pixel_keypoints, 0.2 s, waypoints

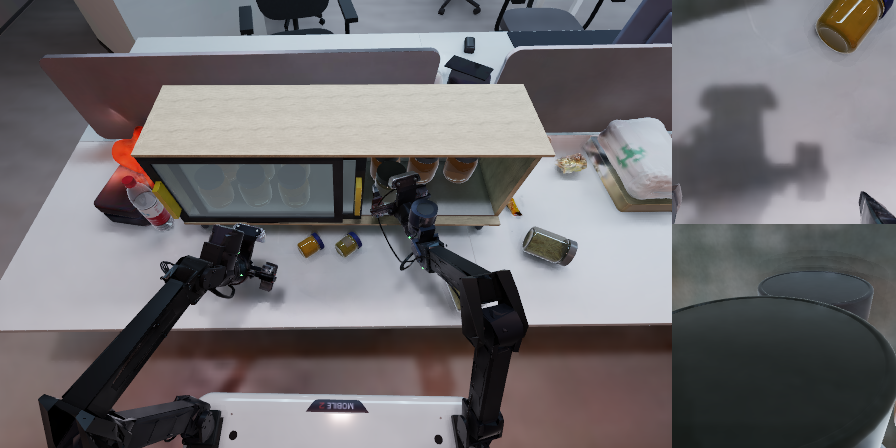R 148 -109 916, -33 -74 59, 94 -28 17, 80. L -202 108 802, 16 8 98, 96 24 -18, 88. Camera 891, -1 -52 -85

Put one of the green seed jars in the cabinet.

R572485492540443491565432487 L395570500439575499398556501
